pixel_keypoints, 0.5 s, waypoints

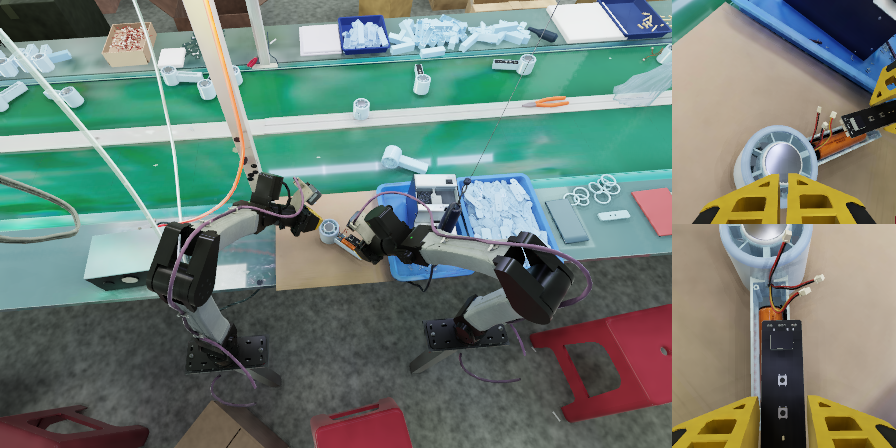R 73 58 983, -45 6 89, 63 -69 36, 19. L -49 -12 991, 80 10 59, 46 53 -71, 0. Camera 962, -2 -48 -88

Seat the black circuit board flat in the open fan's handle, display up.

R546527508518533507523522503
